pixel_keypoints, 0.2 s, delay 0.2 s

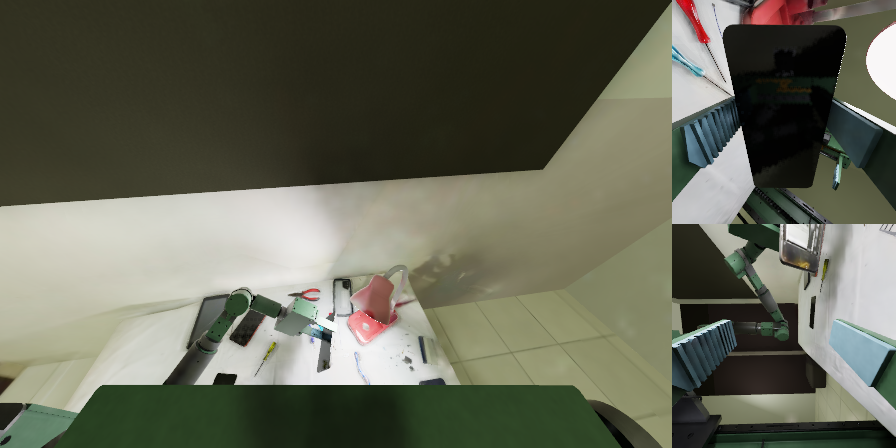R 57 443 440, -98 -12 15, 1 76 65, 86. L -30 344 604, 84 48 23, 52 -64 -56, 73. Base. Camera 777, 0 -75 -66

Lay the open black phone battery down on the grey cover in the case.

R577804500526778500523785500 L463617536497635583481645553 B500500500
